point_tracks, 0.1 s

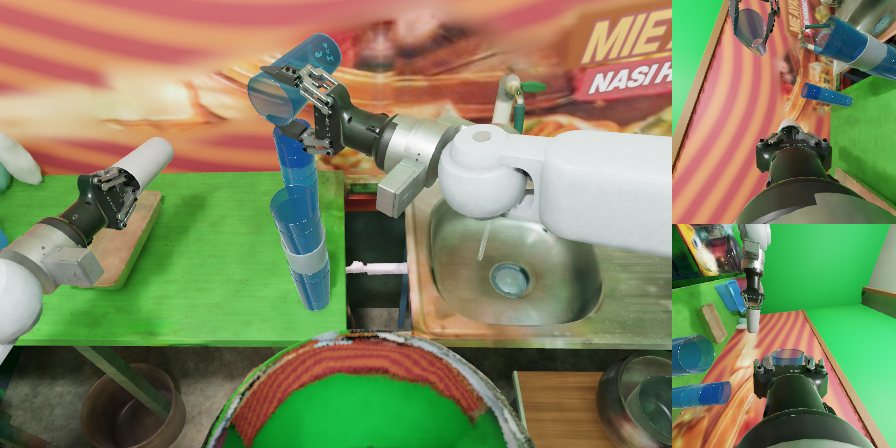R -88 -167 673, -85 -39 35, -1 -65 -76, 72. L -291 -94 797, 35 -63 69, 19 77 61, 13. Camera 936, -6 -58 -82
0: (347.7, 125.6, 0.631)
1: (272.1, 123.6, 0.708)
2: (264.2, 63.9, 0.638)
10: (94.1, 210.4, 0.713)
11: (150.9, 171.4, 0.807)
12: (142.2, 153.3, 0.787)

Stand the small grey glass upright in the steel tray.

0: (347.6, 127.3, 0.629)
1: (270.2, 120.9, 0.699)
2: (265.9, 70.7, 0.644)
10: (85.3, 206.7, 0.716)
11: (144.8, 176.3, 0.818)
12: (132.0, 148.2, 0.789)
